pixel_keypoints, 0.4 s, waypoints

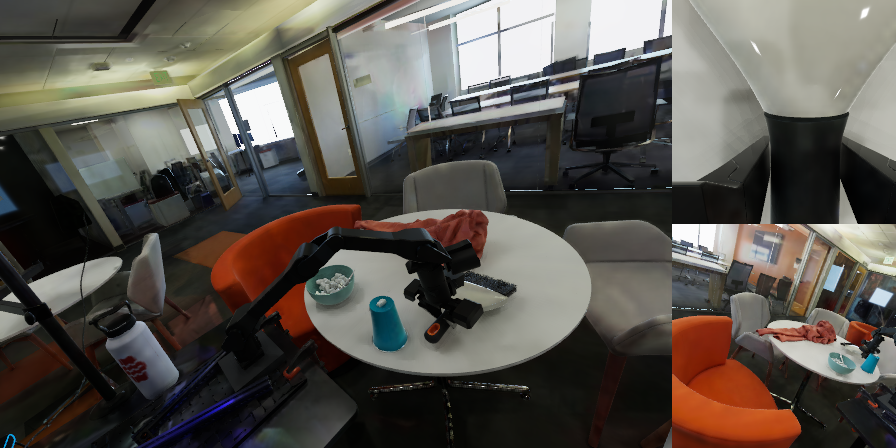R 279 245 703, 39 82 42, 55 16 -82, 30. Camera 589, -25 -89 -38

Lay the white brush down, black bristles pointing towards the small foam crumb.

R600591498609642476617644513
